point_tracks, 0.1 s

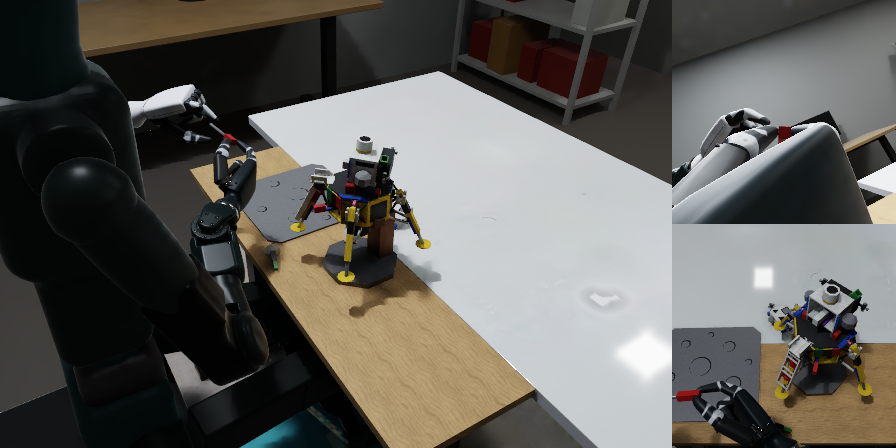R -208 -170 1114, -17 -93 33, 81 6 59, 11, tips -31 66 212, -23 95 206, -28 67 143, -46 80 131, -69 90 130. L -251 -192 1133, 88 47 -10, 41 -85 -32, 34, tips 6 67 219, 1 120 214, 16 74 153, 34 84 140, 58 94 142. Camera 747, -1 -81 -58
0: (239.8, 194.0, 1.074)
1: (225.8, 138.6, 1.104)
2: (239.9, 140.8, 1.123)
3: (-0.031, 0.066, 0.212)
4: (-0.023, 0.095, 0.206)
5: (-0.028, 0.067, 0.143)
6: (-0.046, 0.080, 0.131)
7: (-0.069, 0.090, 0.130)
10: (164.1, 104.2, 1.145)
11: (218.2, 118.2, 1.124)
12: (209.1, 142.0, 1.141)
13: (0.006, 0.067, 0.219)
14: (0.001, 0.120, 0.214)
15: (0.016, 0.074, 0.153)
16: (0.034, 0.084, 0.140)
17: (0.058, 0.094, 0.142)

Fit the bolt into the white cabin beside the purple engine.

0: (237.8, 191.5, 1.077)
1: (225.4, 136.8, 1.110)
2: (234.4, 138.2, 1.122)
4: (-0.023, 0.096, 0.206)
10: (164.0, 104.1, 1.145)
11: (218.8, 116.4, 1.123)
12: (208.5, 143.5, 1.142)
14: (0.001, 0.119, 0.214)
